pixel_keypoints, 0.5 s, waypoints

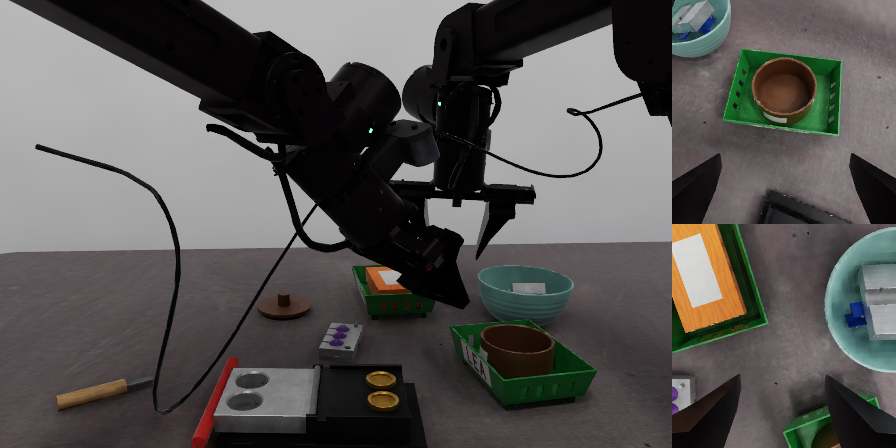R 143 30 714, 3 88 47, 98 6 -18, 55. L 94 57 562, 64 66 40, 34 22 -91, 83. Camera 307, 0 -97 -23

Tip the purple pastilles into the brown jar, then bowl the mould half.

R510467452482602457548609454 L356357338484534353441492372
